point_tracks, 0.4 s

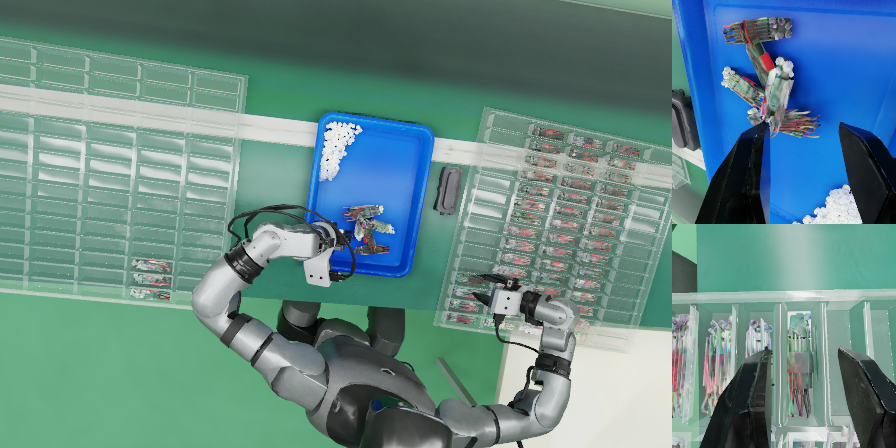R 317 136 1013, -70 -23 68, 19 -97 -13, 37. L 7 21 928, 37 -5 93, -92 -13 37, 38. Camera 991, 11 17 -98
0: (532.9, 304.4, 0.932)
1: (476.3, 297.8, 1.017)
2: (482.2, 273.3, 1.010)
10: (314.5, 239.6, 0.817)
11: (326.3, 232.5, 0.938)
12: (352.6, 236.6, 0.917)

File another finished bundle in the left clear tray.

0: (532.8, 303.9, 0.931)
1: (476.0, 297.5, 1.016)
2: (482.0, 272.4, 1.008)
10: (330.7, 243.6, 0.821)
11: (337.0, 231.0, 0.942)
12: (363.2, 239.3, 0.926)
